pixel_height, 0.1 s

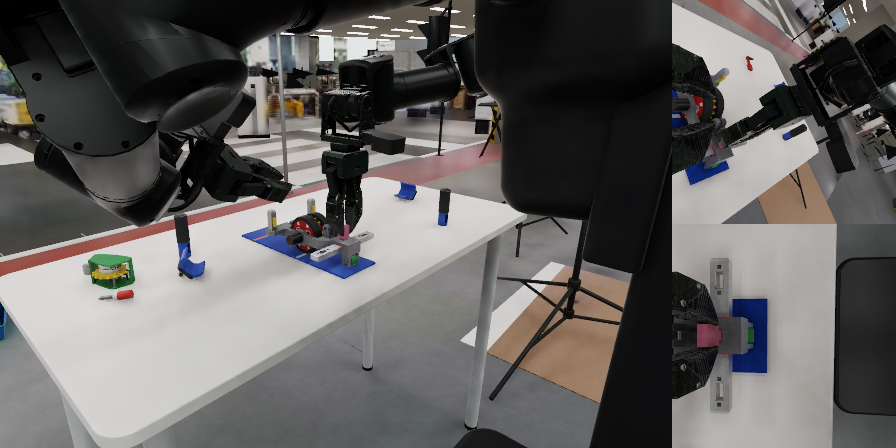R 18 322 866, 0 100 0, -68 0 -74, 22. L -93 196 758, 54 33 78, 62 47 -63, 23. Camera 403, 0 34 94, 100 0 0

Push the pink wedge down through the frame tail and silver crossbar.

R345232076500500500478 L282183207500500500501
